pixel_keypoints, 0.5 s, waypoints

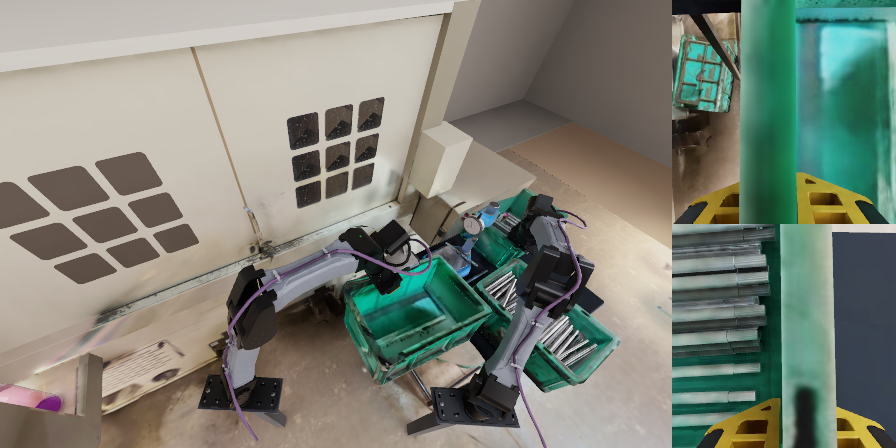R 664 78 950, 42 39 82, 50 65 -57, 8. L 152 165 744, 44 51 74, 41 62 -67, 8. Camera 858, 1 -66 -75

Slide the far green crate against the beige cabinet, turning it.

R688516508675528516690546495 L540563500556592504552585496
